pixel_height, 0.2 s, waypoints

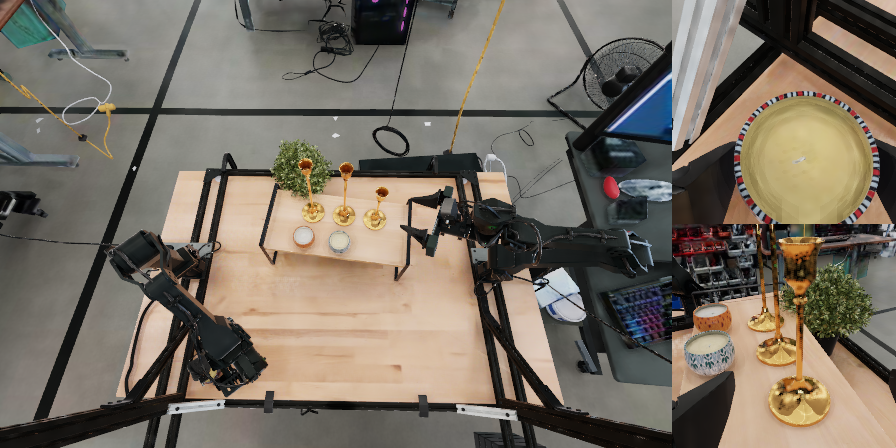R 186 676 337, -89 24 38, 40 1 92, 79. L -342 883 -29, -53 74 -41, -62 -2 78, 62. Camera 928, 0 91 42, 100 0 0

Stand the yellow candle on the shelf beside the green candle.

R410214252500500500501 L226372053505478497458
